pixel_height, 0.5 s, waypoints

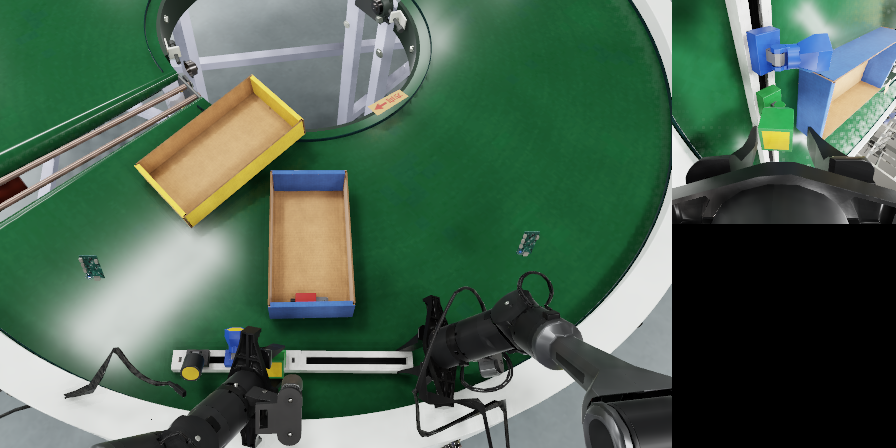R 154 832 217, -55 83 -3, -2 2 100, 30. L -46 776 194, 39 69 61, 0 -66 75, 45. Camera 850, 5 88 48, 100 -5 0

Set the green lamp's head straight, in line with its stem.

R407360014502500497470 L274367067497500499455
